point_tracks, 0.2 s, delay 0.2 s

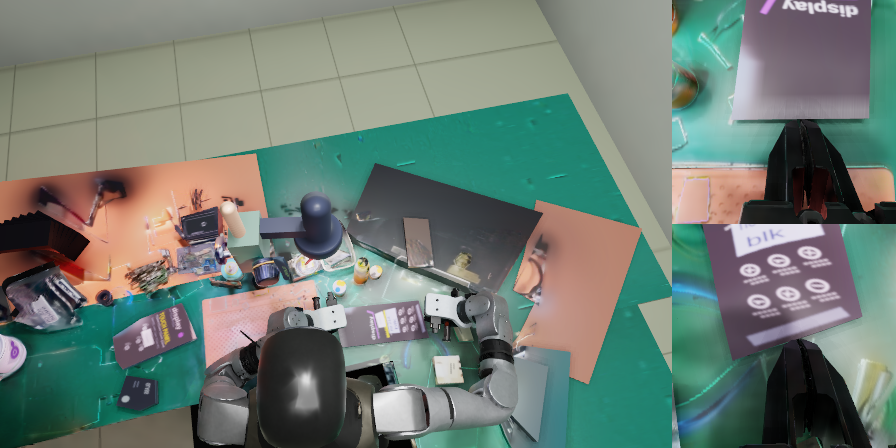R 213 220 1057, -57 28 77, 12 -90 42, 0. L -1 240 1047, 57 24 79, 19 89 -41, 0. Camera 1066, 1 -40 -91
0: (469.2, 312.1, 0.964)
1: (428.0, 323.5, 1.053)
2: (428.3, 314.9, 1.061)
10: (302.8, 325.5, 0.953)
11: (336.4, 333.2, 1.043)
12: (334.7, 324.6, 1.051)

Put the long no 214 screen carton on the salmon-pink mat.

0: (467.6, 310.8, 0.955)
1: (425.6, 322.3, 1.043)
2: (425.8, 313.7, 1.051)
10: (304.8, 325.3, 0.940)
11: (339.2, 333.2, 1.030)
12: (337.6, 324.5, 1.038)
